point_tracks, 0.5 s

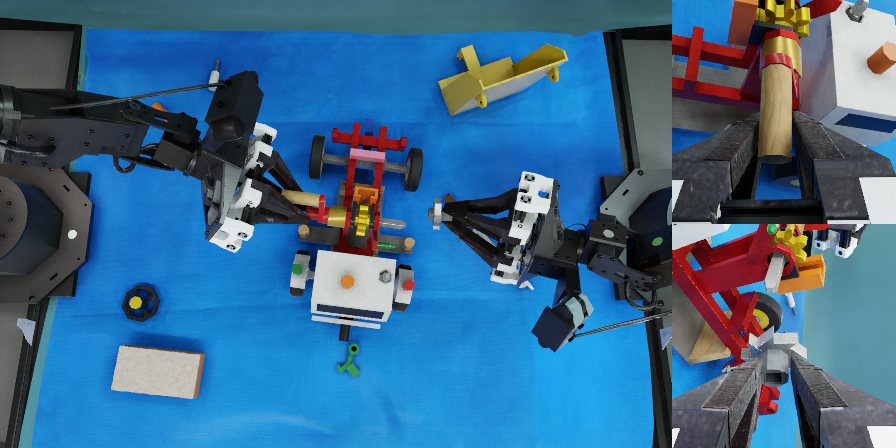R 138 -8 542, -93 -23 29, -9 -61 -79, 15. L -39 -17 543, 83 38 40, -9 81 -57, 13. Camera 657, 1 -23 -97
0: (560.5, 242.2, 0.508)
1: (450.7, 226.6, 0.556)
2: (454.0, 208.2, 0.528)
10: (207.3, 166.7, 0.494)
11: (301.0, 221.5, 0.533)
12: (304.7, 199.1, 0.552)

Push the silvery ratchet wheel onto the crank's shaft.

0: (542.6, 273.4, 0.519)
1: (439.7, 238.4, 0.549)
2: (444.1, 228.9, 0.533)
10: (207.1, 166.9, 0.494)
11: (301.7, 216.9, 0.537)
12: (303.9, 203.5, 0.548)
